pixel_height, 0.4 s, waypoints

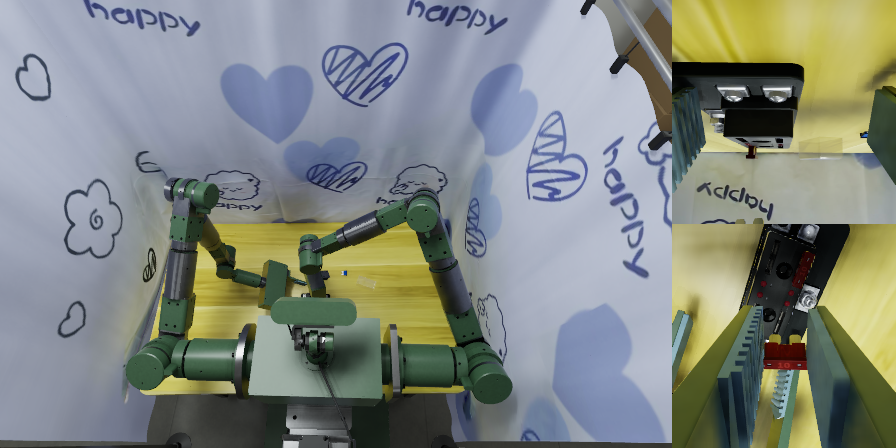R -81 1170 430, -2 99 -12, 32 -11 -94, 18. L -121 1231 441, 80 60 -3, 3 1 100, 66. Camera 1252, 0 86 50, 100 1 0

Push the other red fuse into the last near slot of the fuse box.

R313291081501408510486 L303294021500500500501
